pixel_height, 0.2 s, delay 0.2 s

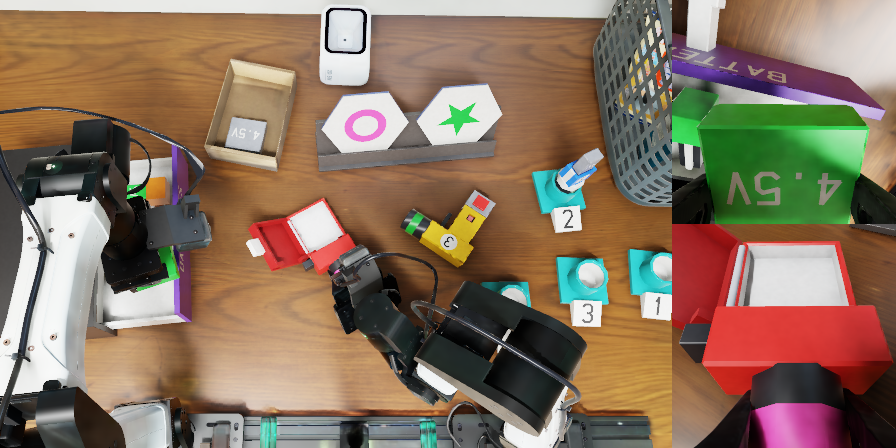R 27 886 228, -45 49 75, 86 -1 52, 37. L -246 746 206, -1 100 -4, 33 -3 -94, 62. Camera 900, 2 94 33, 100 -2 0

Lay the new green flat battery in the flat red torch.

R343271014500500500463 L177239163504452498459
